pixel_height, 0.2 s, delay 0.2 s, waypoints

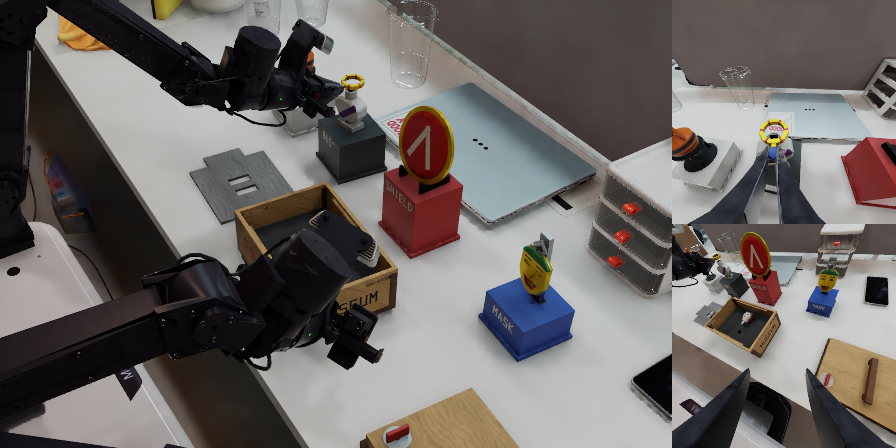R -2 674 637, 37 60 71, 81 16 -56, 59. L -2 728 1152, 75 33 57, 60 1 -80, 11. Camera 890, 0 66 75, 100 0 0

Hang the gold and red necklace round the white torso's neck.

R345339200499495478501 L334088162500499500489
